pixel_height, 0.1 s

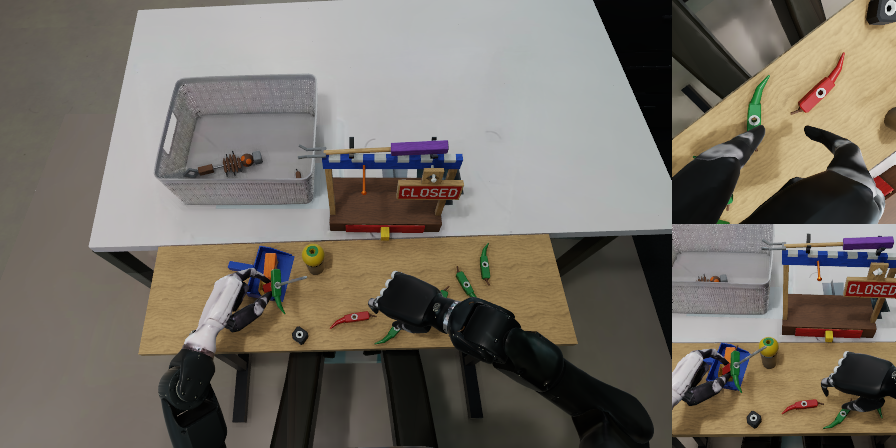R 58 792 206, -24 97 2, -81 -21 55, 33, tips 2 88 168, 2 139 186, -10 96 122, -27 101 119, -48 106 117. L -158 767 260, 79 49 36, -21 -33 92, 15, tips -4 106 163, -3 144 171, 7 109 114, 24 112 115, 42 111 114. Camera 862, -4 89 45, 100 4 0

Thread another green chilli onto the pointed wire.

R395317057483505498506i500500500r500500500 L271287096500501500485t500500500i500500500
